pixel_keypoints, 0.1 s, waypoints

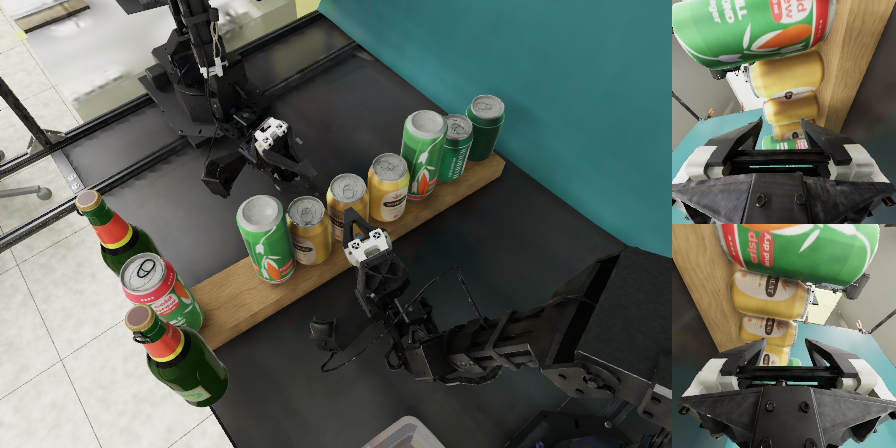R 27 7 673, -40 -75 54, -20 -50 -84, 64. L -39 -66 741, 71 61 -35, 12 39 91, 63. Camera 699, -3 -55 -83

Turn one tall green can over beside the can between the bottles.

R521653483476572472501519504 L398402483437494458454429499
